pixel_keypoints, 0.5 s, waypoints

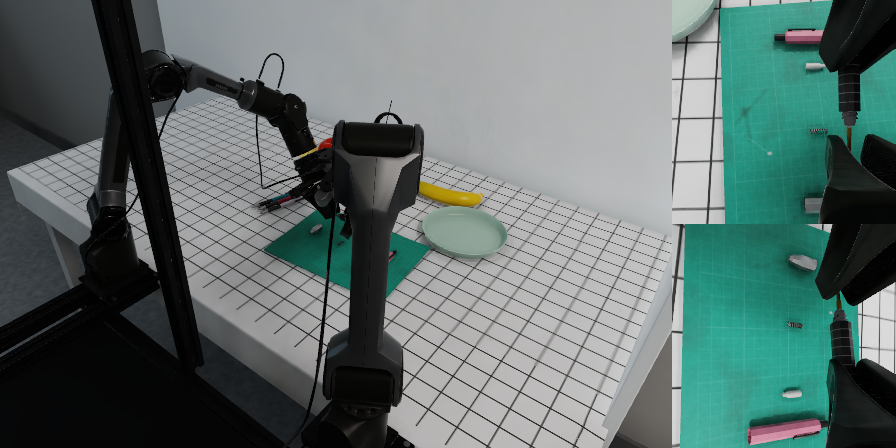R 42 -10 1024, -16 36 92, 53 -76 39, 13. L -10 -27 1066, 41 89 19, -64 43 -64, 17. Camera 668, 1 -83 -56

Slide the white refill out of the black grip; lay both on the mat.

R533456500517498503522487498 L471402498493484504498478494
